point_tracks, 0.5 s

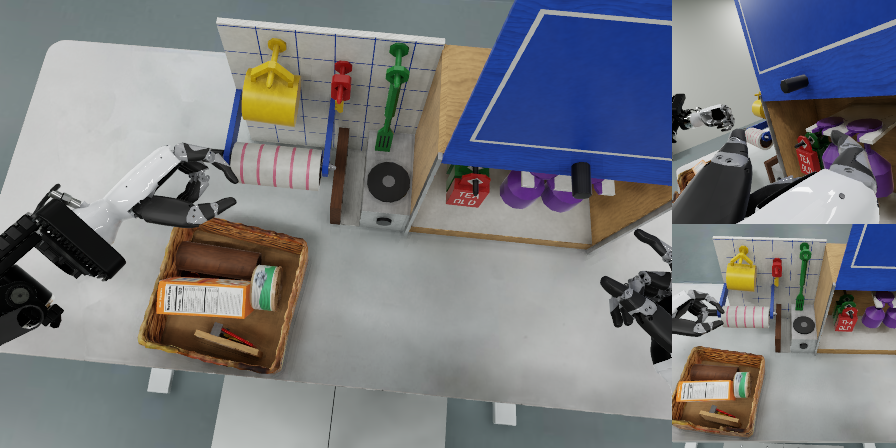R 300 37 531, -70 -71 2, 63 -61 48, 70, tips -3 124 208, 2 195 206, -20 118 166, -41 124 160, -62 131 156. L -119 -38 591, 98 10 18, 9 -99 4, 17, tips 13 123 200, 15 161 215, 27 115 170, 49 119 164, 70 124 158. Camera 757, 1 -32 -95
0: (705.7, 341.9, 0.528)
1: (607.2, 288.5, 0.509)
2: (638.0, 233.0, 0.552)
3: (-0.003, 0.124, 0.208)
4: (0.002, 0.195, 0.206)
5: (-0.020, 0.118, 0.166)
6: (-0.041, 0.124, 0.160)
7: (-0.062, 0.131, 0.156)
10: (124.5, 179.2, 0.570)
11: (234.8, 175.2, 0.592)
12: (231.7, 206.6, 0.590)
13: (0.013, 0.123, 0.200)
14: (0.015, 0.161, 0.215)
15: (0.027, 0.115, 0.170)
16: (0.049, 0.119, 0.164)
17: (0.070, 0.124, 0.158)

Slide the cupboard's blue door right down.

0: (701.2, 309.1, 0.492)
1: (613.1, 281.3, 0.440)
2: (617.7, 201.7, 0.499)
3: (-0.003, 0.121, 0.209)
4: (0.003, 0.198, 0.205)
5: (-0.019, 0.118, 0.166)
10: (124.4, 179.0, 0.570)
11: (235.1, 172.5, 0.592)
12: (231.4, 209.0, 0.590)
13: (0.013, 0.124, 0.200)
14: (0.015, 0.160, 0.215)
